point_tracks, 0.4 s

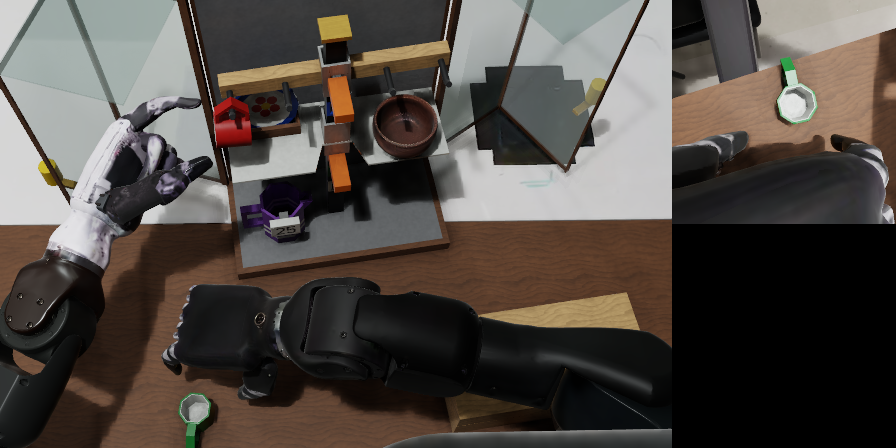R -124 160 830, -17 71 68, -95 -30 8, 61, tips -26 79 166, -28 159 171, -36 102 114, -47 103 106, -63 105 95. L -128 -79 753, 92 -31 -24, -21 -91 35, 52, tips 15 99 155, 12 170 153, 27 113 100, 43 111 100, 65 111 101. Camera 858, 0 -46 -89
0: (222.0, 305.7, 0.748)
1: (251.2, 394.8, 0.826)
2: (175.9, 369.6, 0.833)
3: (-0.026, 0.079, 0.166)
4: (-0.028, 0.159, 0.171)
5: (-0.036, 0.102, 0.114)
6: (-0.047, 0.103, 0.106)
7: (-0.063, 0.105, 0.095)
10: (85.5, 179.8, 0.782)
11: (190.3, 103.6, 0.766)
12: (202.5, 172.5, 0.740)
13: (0.015, 0.099, 0.155)
14: (0.012, 0.170, 0.153)
15: (0.027, 0.113, 0.100)
16: (0.043, 0.111, 0.100)
17: (0.065, 0.111, 0.101)

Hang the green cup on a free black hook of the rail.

0: (219.7, 305.2, 0.747)
1: (247.0, 394.4, 0.826)
2: (174.3, 370.2, 0.831)
3: (-0.026, 0.078, 0.166)
10: (85.2, 179.6, 0.782)
11: (189.7, 100.8, 0.767)
12: (202.9, 175.2, 0.739)
